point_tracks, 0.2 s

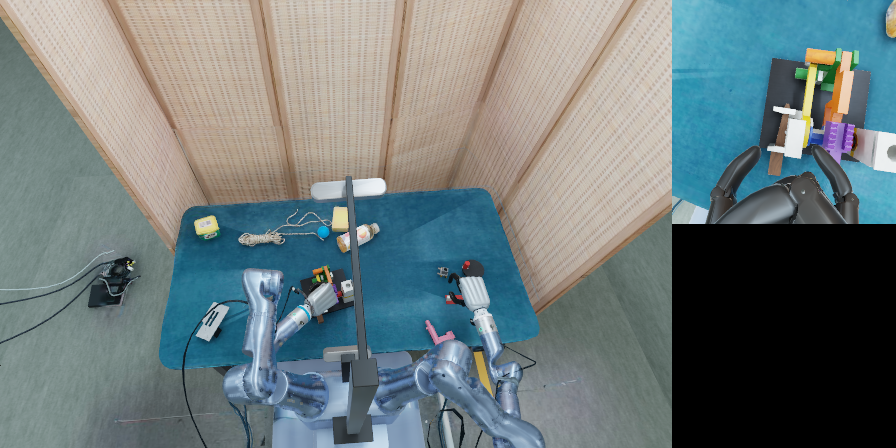R 385 214 1299, -73 6 68, -6 -100 3, 27, tips -31 99 111, -51 119 134, -52 87 95, -55 85 65, -70 83 53. L -64 243 1339, -16 23 96, 90 -36 23, 45, tips 24 96 122, 45 129 140, 38 76 82, 48 74 63, 62 70 51. Camera 1406, -1 -54 -84
0: (486.1, 289.8, 1.217)
1: (451.1, 294.8, 1.298)
2: (450.2, 280.7, 1.299)
3: (-0.031, 0.099, 0.111)
4: (-0.051, 0.119, 0.134)
5: (-0.052, 0.087, 0.095)
6: (-0.055, 0.085, 0.065)
7: (-0.070, 0.083, 0.053)
10: (321.8, 292.3, 1.223)
11: (326.1, 290.5, 1.346)
12: (308.9, 298.0, 1.331)
13: (0.024, 0.096, 0.122)
14: (0.045, 0.129, 0.140)
15: (0.038, 0.076, 0.082)
16: (0.048, 0.074, 0.063)
17: (0.062, 0.070, 0.051)

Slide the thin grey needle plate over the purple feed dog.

0: (486.1, 289.8, 1.216)
1: (451.2, 295.3, 1.298)
2: (450.2, 280.2, 1.299)
4: (-0.051, 0.119, 0.133)
10: (312.1, 296.8, 1.222)
11: (316.6, 293.2, 1.347)
12: (297.9, 302.6, 1.327)
13: (0.024, 0.096, 0.121)
14: (0.045, 0.128, 0.140)
